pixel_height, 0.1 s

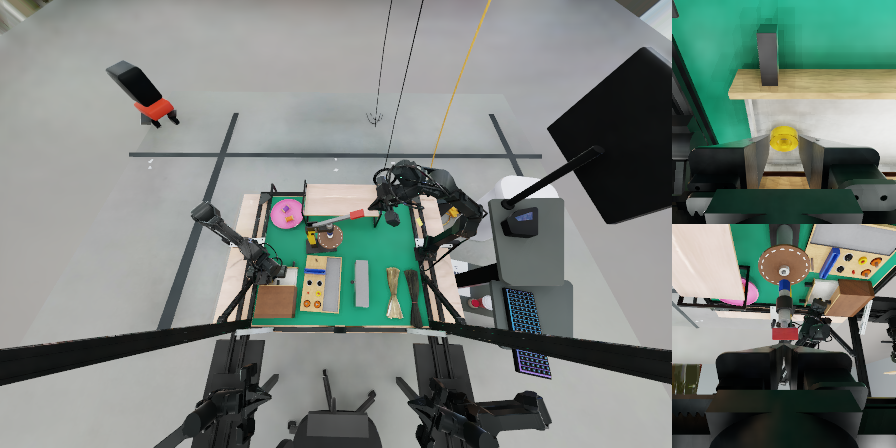R 131 627 346, -74 67 -7, 9 0 -100, 0. L -339 1002 137, 0 91 -40, 100 0 -1, 25. Camera 1024, 0 91 41, 100 0 0

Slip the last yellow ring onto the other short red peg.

R371208397500500500500 L271279026500501500489
